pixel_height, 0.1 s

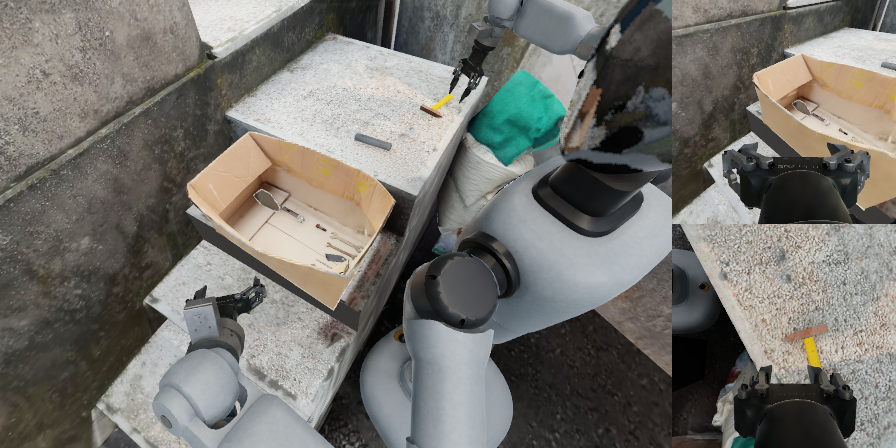R 415 676 1020, -21 98 -2, -49 -9 87, 52. L -229 629 294, -20 57 79, 97 3 22, 102. Camera 988, -1 82 57, 100 1 0

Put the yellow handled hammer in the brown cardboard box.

R448092313503486485496
